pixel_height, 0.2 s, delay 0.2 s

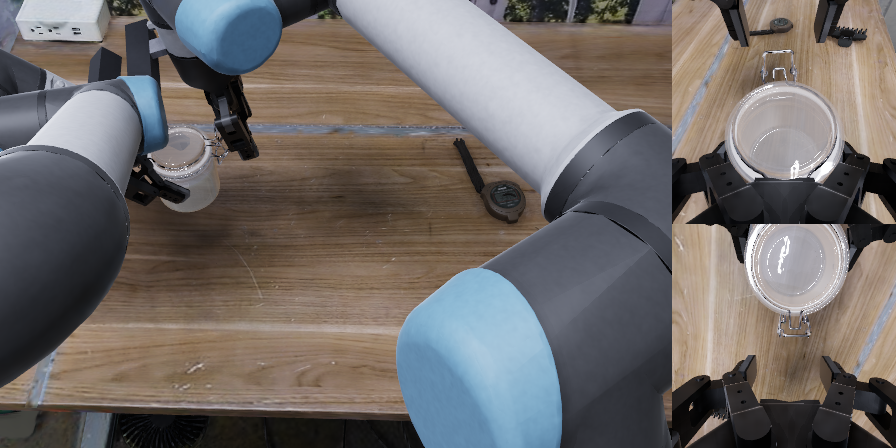R -110 651 603, 20 98 4, -19 0 98, 57. L -195 710 592, 72 69 9, 11 1 -99, 76. Camera 869, 0 81 58, 100 0 0

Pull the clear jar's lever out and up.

R271118230500500500528 L124178109499500500484
